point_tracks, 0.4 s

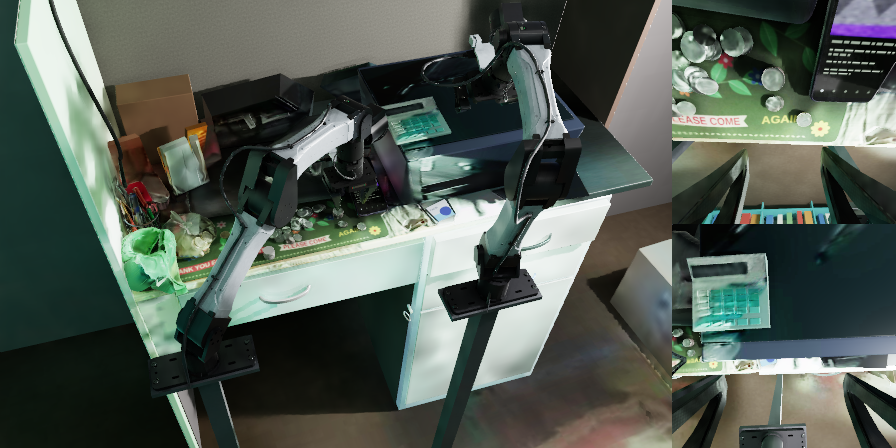R 305 -255 1309, -11 28 95, 97 -18 17, 98. L 30 -52 1410, 0 68 73, 94 -26 23, 60. Camera 1102, 0 -67 -74
0: (501.3, 74.3, 1.195)
1: (454.3, 107.5, 1.299)
2: (506.3, 98.9, 1.319)
10: (349.8, 161.3, 1.322)
11: (365.4, 196.8, 1.420)
12: (332.7, 205.5, 1.401)

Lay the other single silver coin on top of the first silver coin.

done
